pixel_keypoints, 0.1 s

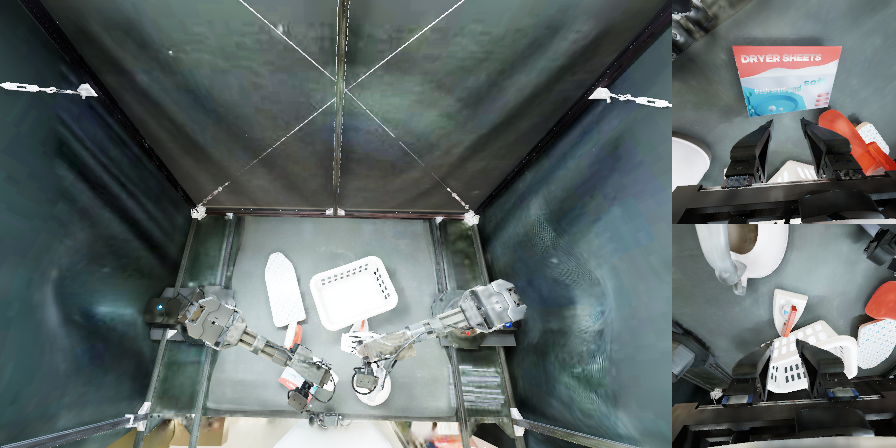R 91 366 950, 0 27 96, -99 -11 3, 31. L -79 474 997, -19 34 92, -84 -54 3, 41. Camera 1146, 2 -44 -90

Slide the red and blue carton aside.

R529677514532673512520669513 L476727505466713504478726505
